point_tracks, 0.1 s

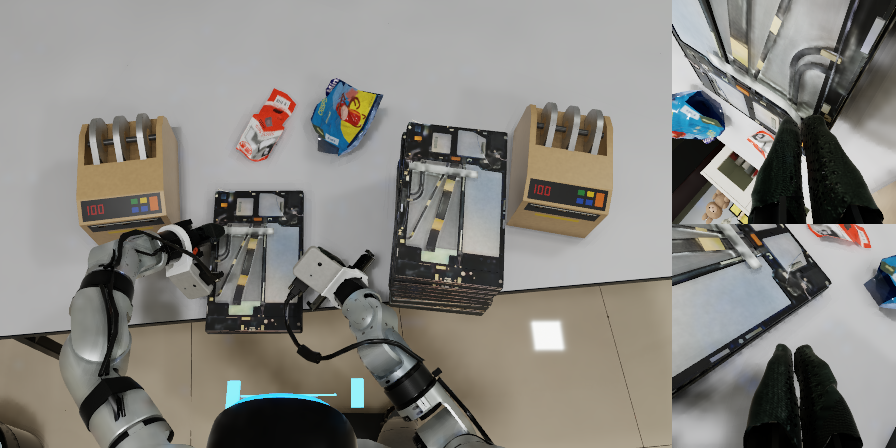R -25 48 955, -44 -48 76, 62 -77 -13, 0. L -197 12 983, 49 -21 85, -81 25 53, 1. Camera 944, 1 -40 -92
0: (355.3, 297.9, 0.864)
1: (316.3, 259.1, 0.956)
2: (324.1, 249.5, 0.953)
10: (161.5, 249.5, 0.881)
11: (210.8, 233.0, 0.988)
12: (219.8, 230.0, 0.977)

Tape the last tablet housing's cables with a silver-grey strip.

0: (355.3, 297.8, 0.864)
1: (316.2, 259.2, 0.956)
2: (324.0, 249.5, 0.954)
10: (160.6, 249.8, 0.881)
11: (209.9, 233.2, 0.988)
12: (218.6, 230.2, 0.977)
